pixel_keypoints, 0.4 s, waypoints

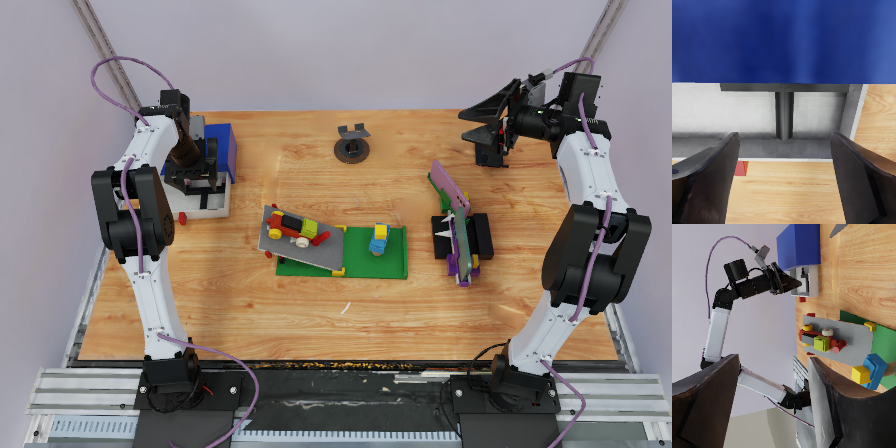R 251 -193 898, -80 -31 52, 29 56 78, 50. L -324 -91 1106, 1 29 96, 100 -6 1, 64. Camera 958, -2 -52 -85

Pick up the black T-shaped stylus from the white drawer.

R692370500628333503630368498 L351419524380446522353448522
